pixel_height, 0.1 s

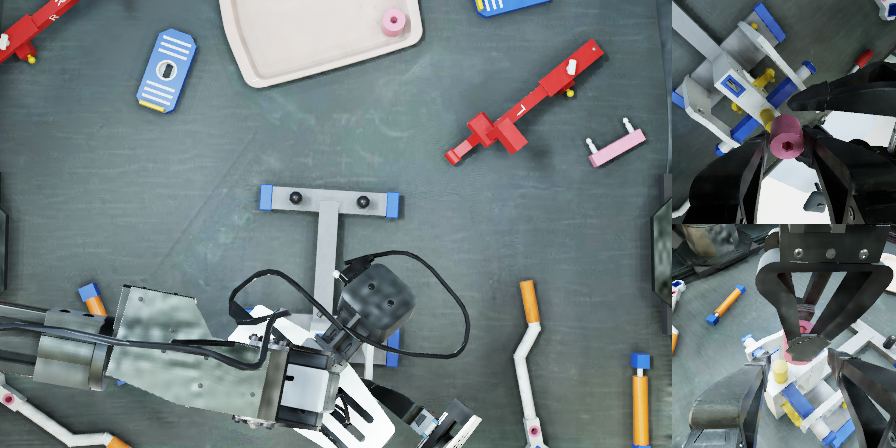R 16 704 -146, -71 38 59, 64 1 77, 43. L 3 694 -133, 23 95 -20, 73 -30 -62, 25. Camera 871, 2 100 3, 100 -2 0

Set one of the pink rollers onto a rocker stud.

R340399162501501499499 L328393177500500500488
